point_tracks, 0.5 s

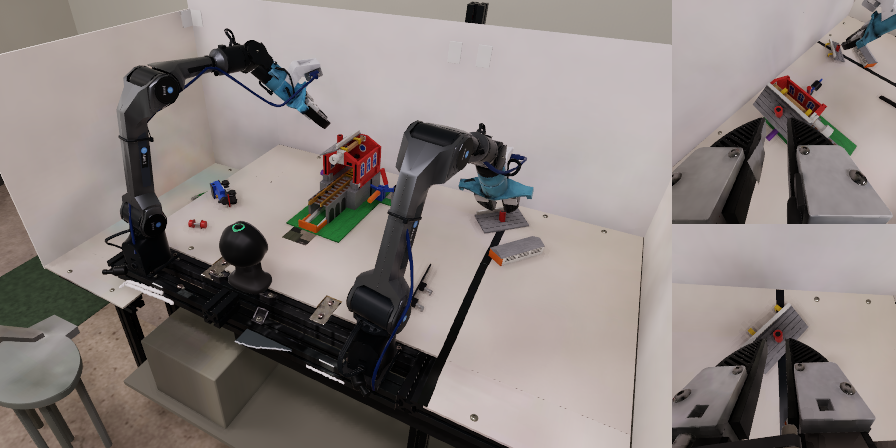R 405 -44 1165, 39 40 83, 86 16 -49, 22. L -33 -269 1227, 69 49 53, 22 56 -80, 26. Camera 840, 0 -82 -57
0: (494.6, 183.1, 1.066)
1: (491.5, 205.1, 1.175)
2: (509.2, 207.4, 1.154)
10: (288.8, 90.7, 1.163)
11: (325.0, 123.8, 1.208)
12: (321.4, 117.0, 1.245)

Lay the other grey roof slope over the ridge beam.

0: (496.1, 188.0, 1.086)
1: (493.3, 208.7, 1.195)
2: (510.3, 211.1, 1.175)
10: (288.8, 90.7, 1.163)
11: (324.9, 123.9, 1.208)
12: (321.3, 117.1, 1.245)
